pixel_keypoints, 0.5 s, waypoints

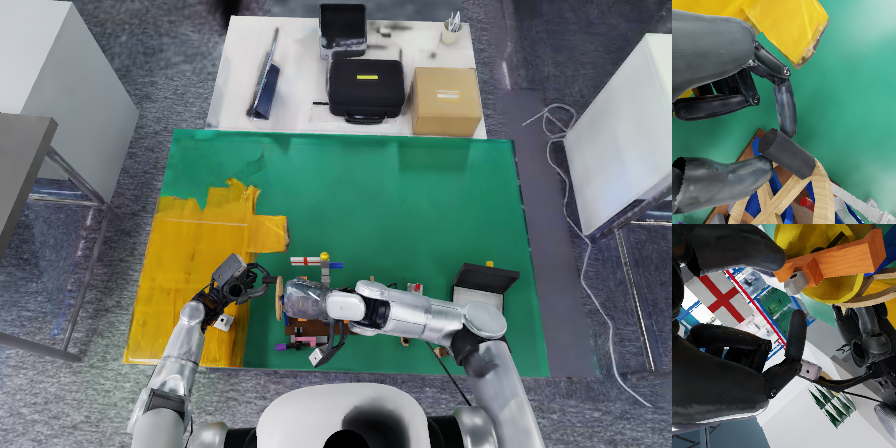R -79 187 1090, -17 -12 98, -99 -2 -17, 33, tips 73 131 68, 40 134 144, 26 99 68, 2 107 71, -20 113 68. L -185 152 1227, 98 10 18, 0 87 -49, 20, tips 48 -127 83, 7 -127 145, -8 -97 68, -29 -99 69, -49 -98 67. Camera 1326, 1 -41 -91

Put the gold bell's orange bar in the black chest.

R471633542478611538454611537t500500500i500500500 L386579500431590504432579496t500500500i500501500
